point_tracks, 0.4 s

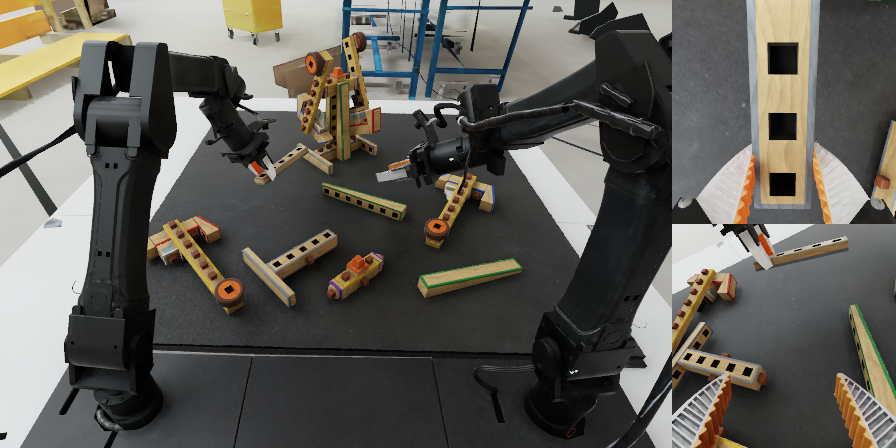R 109 -103 707, -83 15 54, 46 -38 80, 63. L -161 -116 817, 40 62 67, 78 15 -61, 31. Camera 557, 1 -77 -64
0: (453.6, 155.5, 0.642)
1: (384.5, 176.9, 0.674)
2: (398.8, 165.9, 0.741)
10: (232.9, 130.3, 0.736)
11: (272.2, 173.3, 0.802)
12: (257.3, 171.8, 0.832)

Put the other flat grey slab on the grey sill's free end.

0: (454.9, 158.4, 0.632)
1: (382.9, 171.6, 0.666)
2: (397.0, 147.7, 0.718)
10: (237.6, 99.6, 0.670)
11: (287.1, 141.1, 0.734)
12: (273.3, 147.1, 0.756)
